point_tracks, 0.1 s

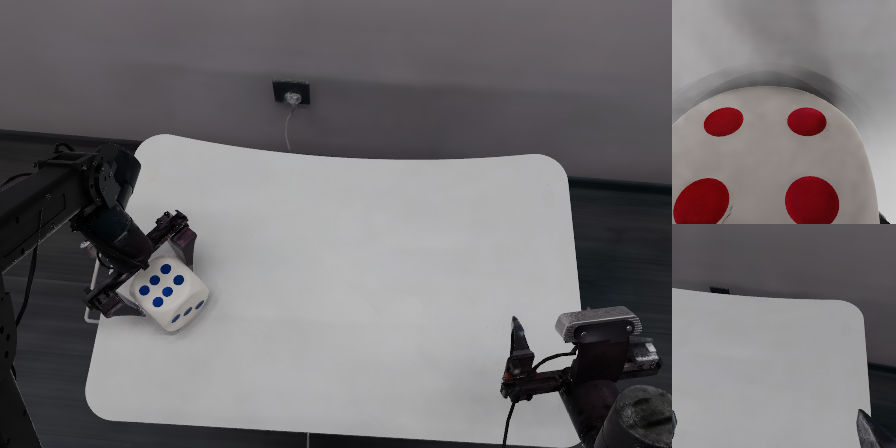R 256 115 716, -12 -66 74, 99 -12 5, 87. L -246 92 876, 25 59 77, 67 -68 30, 87. Camera 899, 1 -39 -92
0: (599.0, 413.6, 0.627)
1: (509.4, 328.2, 0.713)
2: (598.6, 316.6, 0.719)
10: (120.5, 240.6, 0.784)
11: (191.7, 261.9, 0.892)
12: (135.9, 314.9, 0.860)

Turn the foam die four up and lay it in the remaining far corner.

0: (599.2, 413.5, 0.627)
1: (509.4, 328.3, 0.713)
2: (598.6, 316.5, 0.719)
10: (122.0, 240.6, 0.785)
11: (182.1, 271.4, 0.888)
12: (147.8, 304.3, 0.868)
